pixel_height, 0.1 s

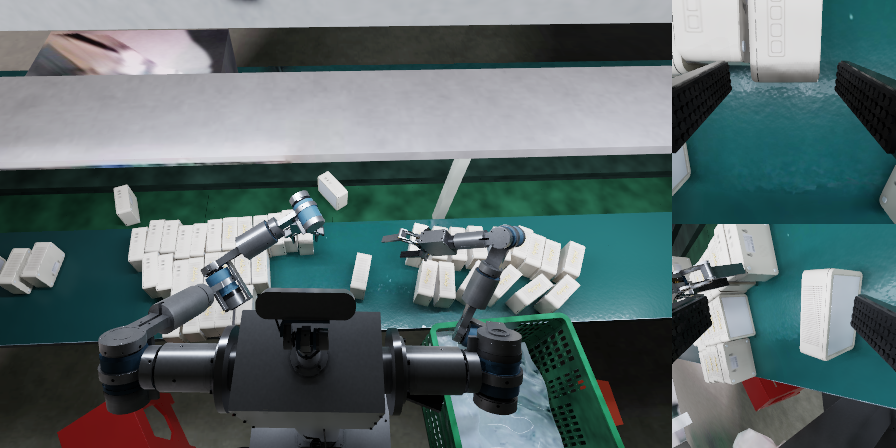R 194 1111 623, -68 67 29, 66 74 -14, 92. L -93 1234 720, -2 98 21, 100 0 9, 72. Camera 1352, 1 84 54, 100 -2 0

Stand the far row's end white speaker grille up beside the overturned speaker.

R390247241500499500501 L305241114495500500501
